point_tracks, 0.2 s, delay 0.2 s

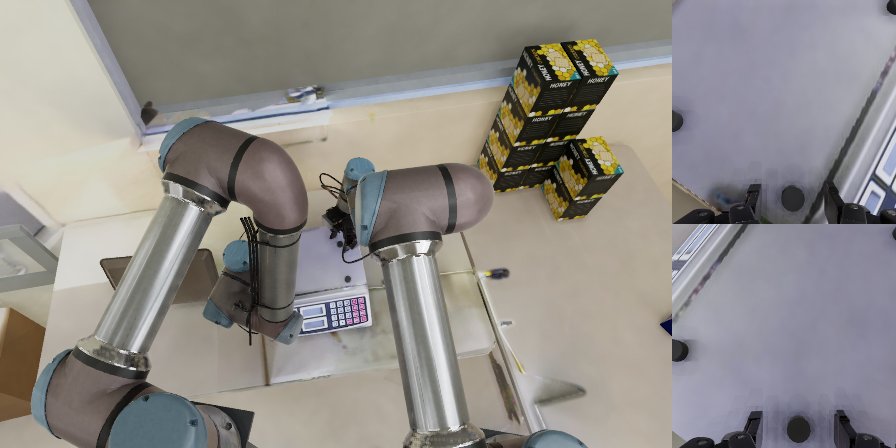R 12 55 1392, -16 63 76, -65 -65 40, 55. L -168 190 1312, 16 39 91, 66 64 -39, 50. Camera 1322, 0 -52 -85
0: (347.0, 216.8, 1.301)
1: (348.1, 250.3, 1.377)
2: (332.1, 234.1, 1.407)
10: (264.8, 278.4, 1.204)
11: (284.8, 298.8, 1.299)
12: (270.1, 281.9, 1.326)

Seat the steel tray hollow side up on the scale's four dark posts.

0: (349.8, 212.1, 1.265)
1: (353.8, 250.1, 1.337)
2: (330.2, 225.8, 1.378)
10: (258.7, 269.8, 1.183)
11: (278.1, 293.5, 1.275)
12: (263.9, 275.8, 1.304)
